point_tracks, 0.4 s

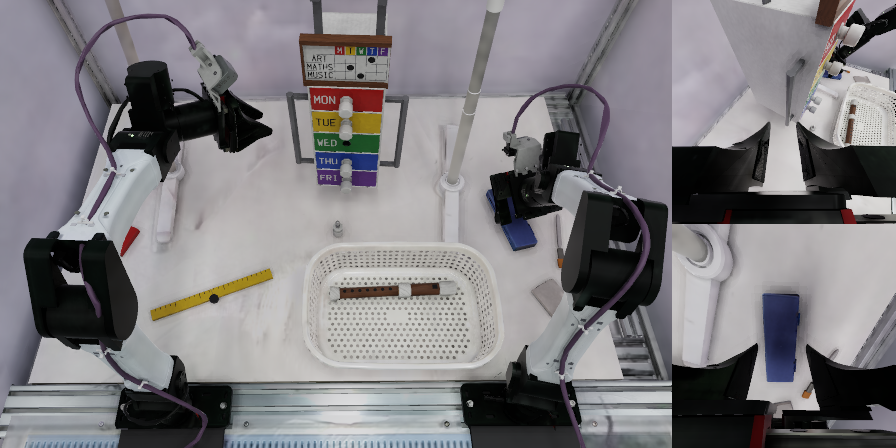R 380 -27 1063, -10 1 99, 96 -24 10, 75. L -134 -183 882, 87 -30 39, 47 75 -46, 38. Camera 944, -2 -51 -86
0: (544.0, 209.3, 0.944)
1: (494.1, 216.9, 1.058)
2: (535.6, 206.1, 1.068)
10: (193.4, 136.4, 0.835)
11: (266.8, 131.3, 0.868)
12: (253.7, 109.7, 0.895)

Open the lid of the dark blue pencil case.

0: (540.2, 212.3, 0.958)
1: (500.2, 218.7, 1.075)
2: (523.9, 212.5, 1.081)
